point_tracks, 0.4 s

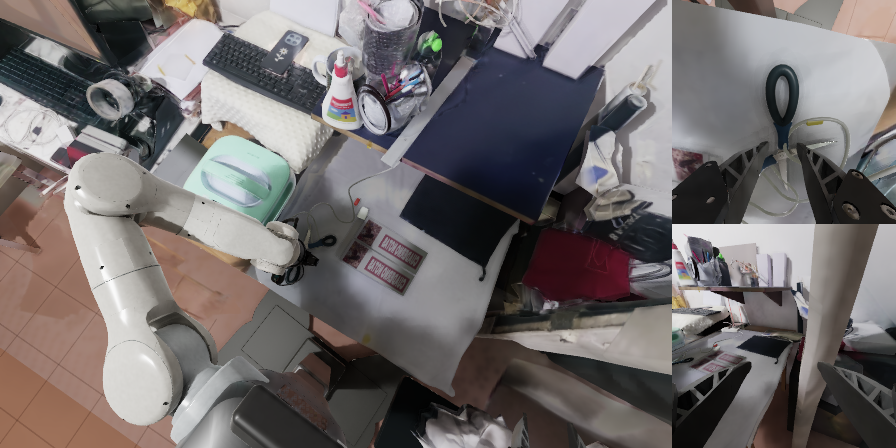R 390 376 620, 19 -83 52, 98 19 -6, 82. L -106 85 953, 7 14 99, -93 -36 11, 35. Camera 966, 0 -30 -95
0: (554.4, 506.9, 0.558)
1: (517.0, 418.9, 0.623)
2: (572.8, 431.2, 0.617)
10: (290.8, 251.0, 0.835)
11: (290.5, 249.9, 0.957)
12: (308.0, 256.9, 0.950)

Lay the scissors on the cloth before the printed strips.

10: (292.0, 252.1, 0.850)
11: (296.9, 253.1, 0.970)
12: (303.2, 255.6, 0.968)
